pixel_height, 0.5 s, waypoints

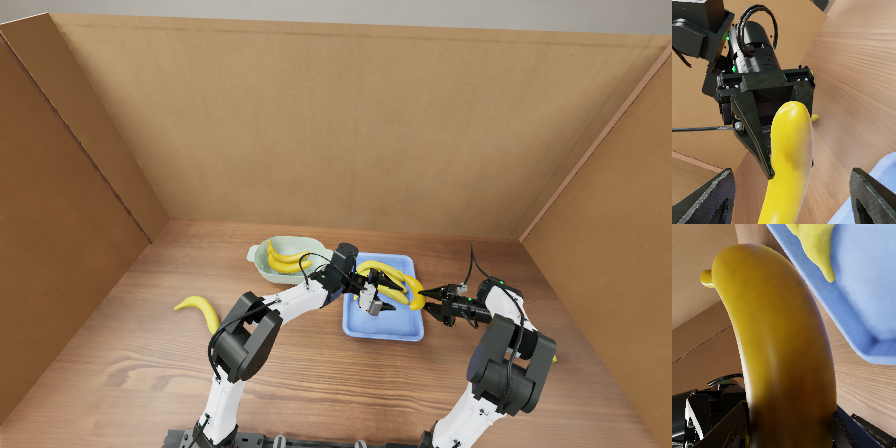R 267 732 398, -82 37 43, 7 81 -58, 35. L 177 690 377, 95 18 -26, -30 78 -55, 58. Camera 901, 1 72 69, 100 -2 0

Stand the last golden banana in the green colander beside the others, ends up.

R422298173500500500465 L415305204498500498499
